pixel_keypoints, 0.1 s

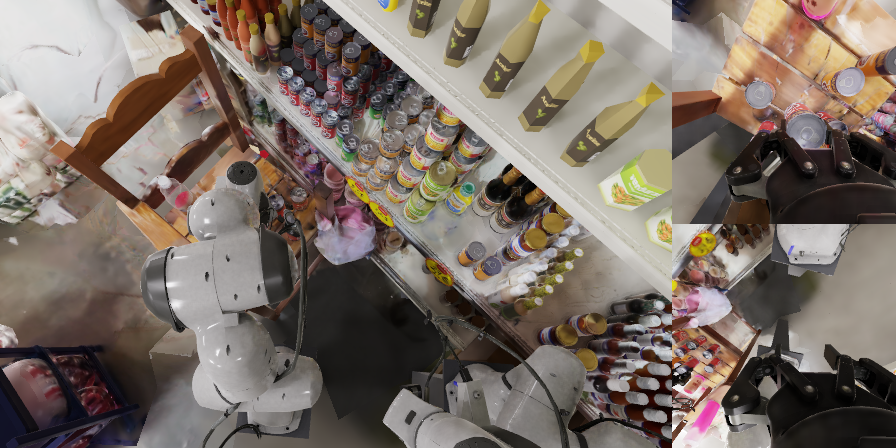R 142 392 806, -10 29 95, 12 95 -28, 72. L -249 -16 1246, -9 30 95, 11 -95 31, 56. Camera 1335, 0 -30 -95

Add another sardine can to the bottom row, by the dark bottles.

R587828481565774483573844482 L417473500422484495420501505
